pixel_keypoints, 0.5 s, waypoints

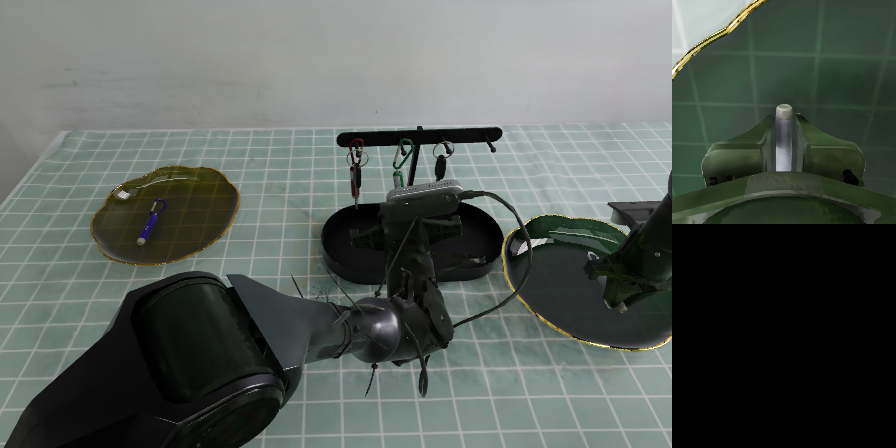R 408 106 599, 2 70 72, -100 4 -1, 13. L 95 -36 601, 5 -66 75, -97 13 18, 13. Camera 527, -1 -70 -71

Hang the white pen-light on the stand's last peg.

R821532508783613506769613506 L566548538553464531567462535
